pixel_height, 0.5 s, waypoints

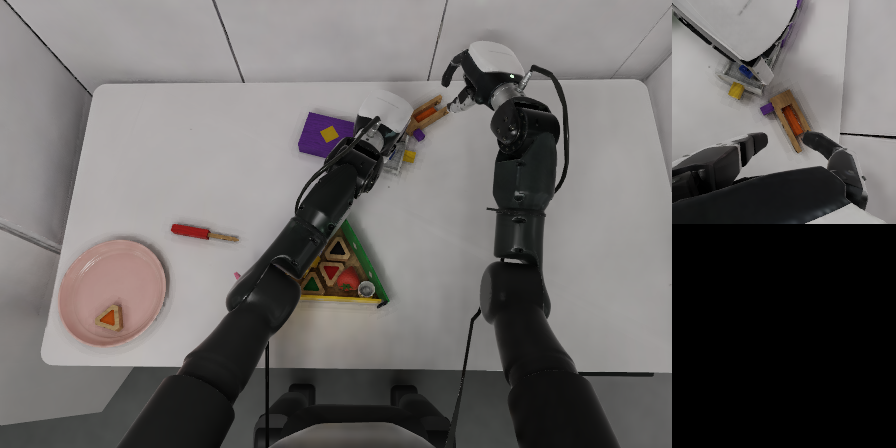R 182 732 489, -39 92 5, -10 -10 99, 34, tips -12 125 171, -9 182 168, -14 119 104, -35 126 109, -55 129 107. L 80 814 428, 0 100 0, 53 0 85, 34, tips 3 122 175, 1 178 171, 10 120 106, 31 124 110, 49 127 105. Camera 849, -3 95 32, 100 3 0

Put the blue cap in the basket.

R449095117500500500506t500500500i500500500 L389151018499500500497t500499500i500501500
